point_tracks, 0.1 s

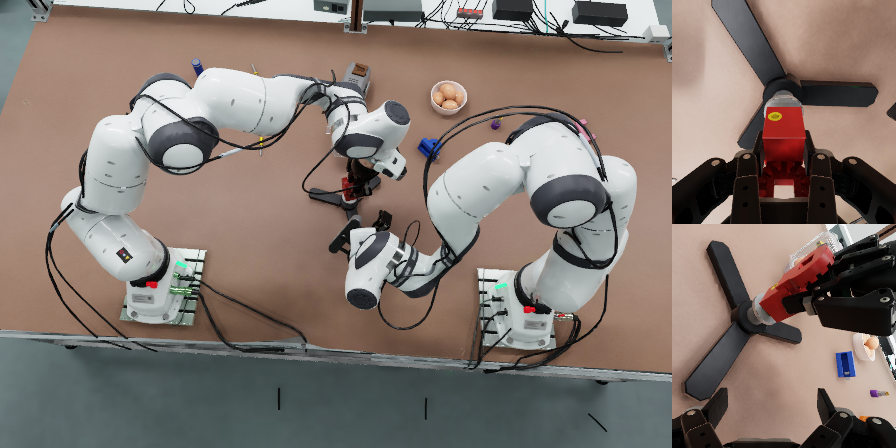R 110 -4 1274, 14 -50 85, 55 -67 -49, 88. L 46 -103 1286, -26 42 87, 27 89 -35, 36. Camera 1276, 1 -36 -93
0: (370.5, 245.0, 1.171)
1: (362.8, 235.0, 1.300)
2: (385.0, 209.9, 1.247)
10: (364.6, 167.1, 1.182)
11: (354.4, 197.3, 1.276)
12: (348.9, 180.7, 1.296)

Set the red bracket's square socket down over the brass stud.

0: (370.5, 245.1, 1.171)
1: (362.8, 235.1, 1.300)
2: (385.0, 209.9, 1.247)
10: (362.8, 169.1, 1.194)
11: (350.9, 193.7, 1.294)
12: (349.1, 187.7, 1.302)
